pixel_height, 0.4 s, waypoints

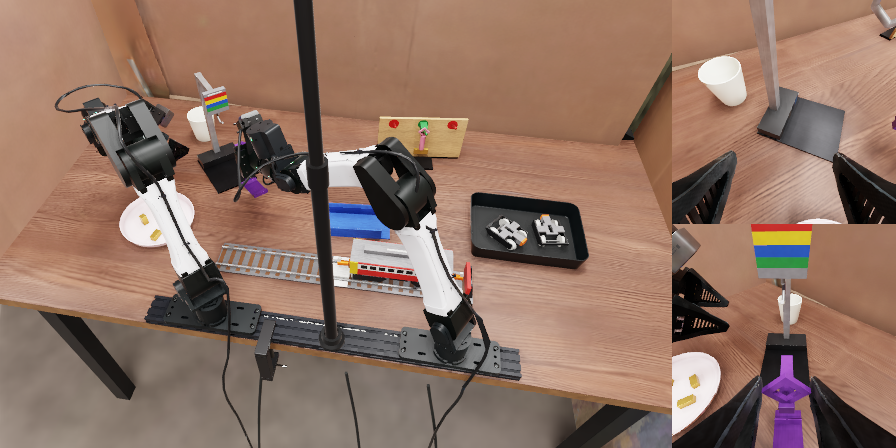R -215 727 872, -54 33 77, 82 1 57, 33. L -407 770 938, 50 55 66, 79 1 -61, 71. Camera 919, 0 75 66, 100 0 0

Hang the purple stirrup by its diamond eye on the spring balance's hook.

R243146201500499502467 L177149106497526507499
